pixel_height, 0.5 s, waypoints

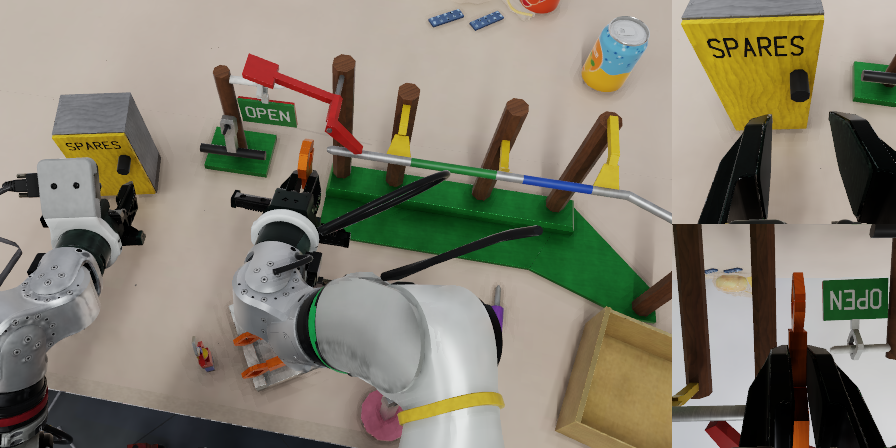R -31 527 329, 16 38 91, -98 -1 18, 9. L -246 556 332, -4 42 90, 100 0 5, 32. Camera 662, 0 89 46, 100 0 0

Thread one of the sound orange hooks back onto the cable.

R312166140508500498491 L113189106500502500501
